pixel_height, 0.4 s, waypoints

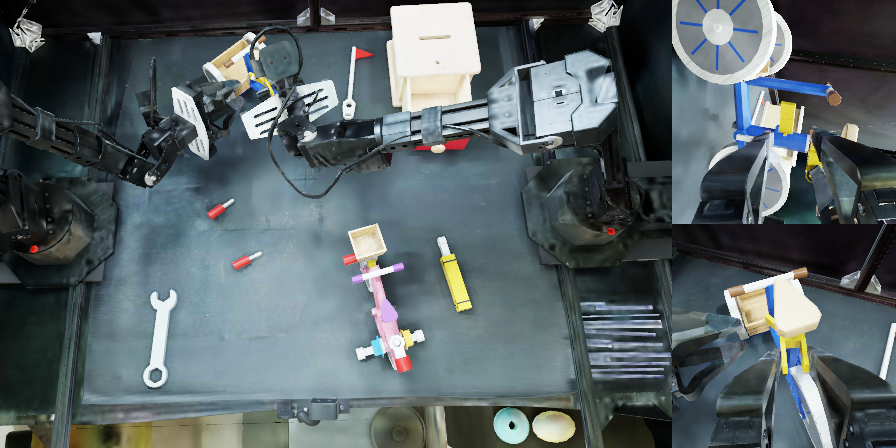R -110 772 490, -35 51 78, 92 1 40, 21. L -183 806 500, 56 22 80, 3 -97 24, 30. Camera 914, -1 95 30, 100 1 0

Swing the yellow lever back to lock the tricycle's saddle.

R275087142500500500479 L244088099522491502500
